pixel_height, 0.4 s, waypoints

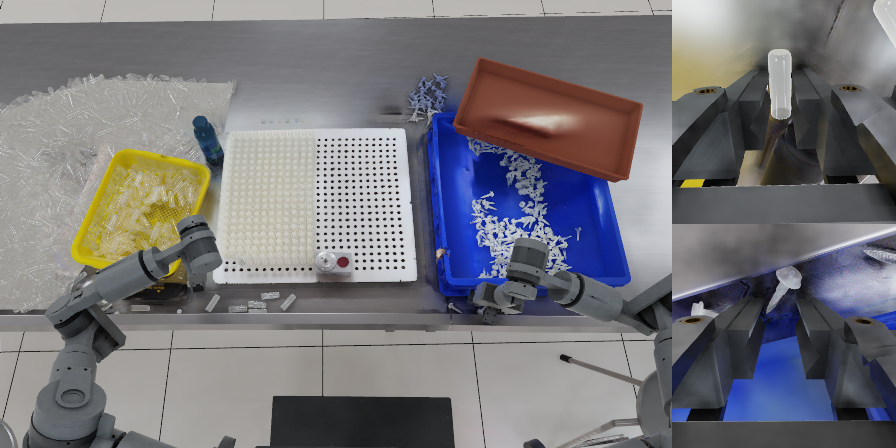R 343 1251 358, 8 97 21, -95 1 32, 21. L -384 1252 422, -24 97 0, 27 6 -96, 13. Camera 1271, -2 91 42, 100 2 0

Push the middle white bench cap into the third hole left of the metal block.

R485303018500501500499 L196281019500500500487
